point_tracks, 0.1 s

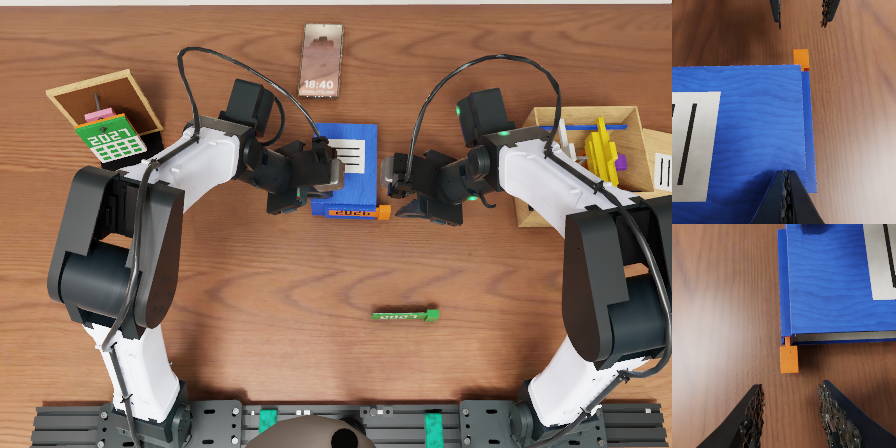R 102 -31 875, -60 24 77, 2 -95 31, 30. L -19 -48 877, 71 26 65, -5 95 -32, 0. Camera 883, 0 -34 -94
0: (460.6, 181.4, 0.783)
1: (401.7, 219.2, 0.867)
2: (401.3, 189.0, 0.883)
10: (262.7, 168.4, 0.799)
11: (323.4, 199.1, 0.874)
12: (324.1, 187.3, 0.880)

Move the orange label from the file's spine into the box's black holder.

0: (461.5, 184.3, 0.787)
1: (403.7, 222.1, 0.872)
2: (403.7, 192.0, 0.888)
10: (262.3, 178.0, 0.816)
11: (317.9, 211.1, 0.895)
12: (318.4, 199.8, 0.903)
